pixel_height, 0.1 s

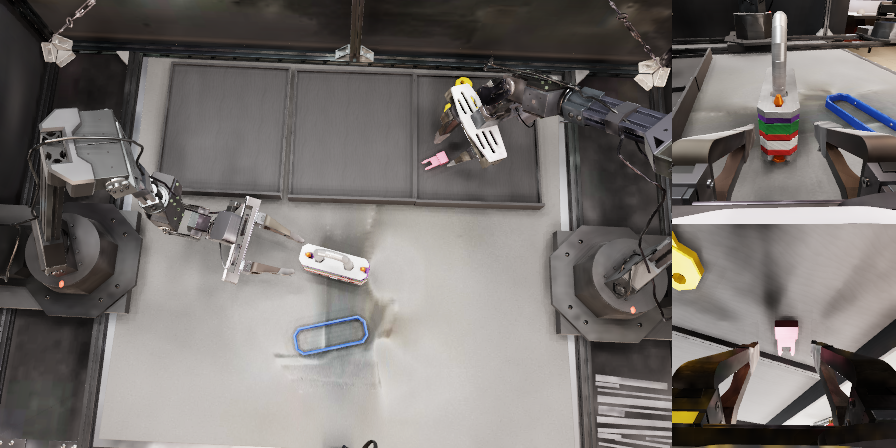R 207 1020 385, -32 94 -13, 40 1 -91, 43. L -73 1009 186, 94 21 -26, -26 -1 -96, 48. Camera 1061, 0 97 23, 100 0 0

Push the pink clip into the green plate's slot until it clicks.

R446155028500500500501 L293255052500500500501
